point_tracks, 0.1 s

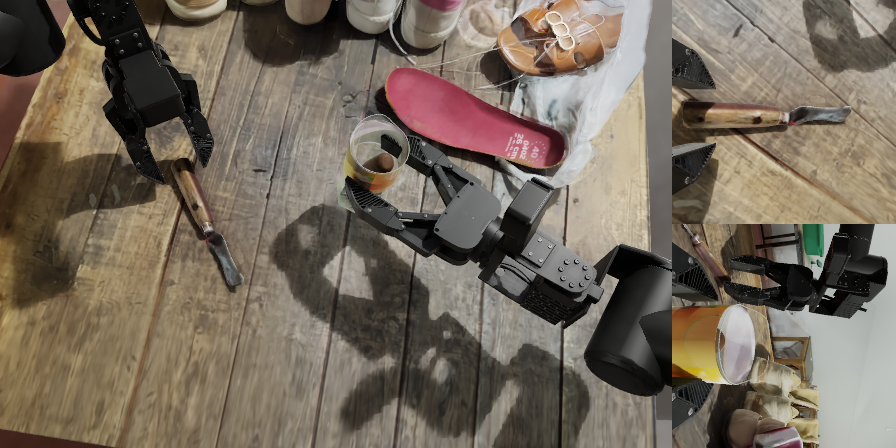R 40 -75 661, -79 -55 28, 61 -73 30, 65. L -199 -74 727, 10 64 77, -88 41 -23, 51. Camera 710, 9 -32 -94
0: (458.4, 215.7, 0.628)
1: (348.2, 185.6, 0.648)
2: (391.8, 134.3, 0.674)
10: (147.0, 88.9, 0.635)
11: (153.5, 176.8, 0.719)
12: (206.3, 155.1, 0.735)

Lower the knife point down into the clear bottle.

0: (458.6, 215.6, 0.628)
1: (349.7, 183.9, 0.649)
2: (390.7, 135.6, 0.673)
10: (148.0, 91.6, 0.641)
11: (154.1, 178.7, 0.724)
12: (207.1, 156.8, 0.741)
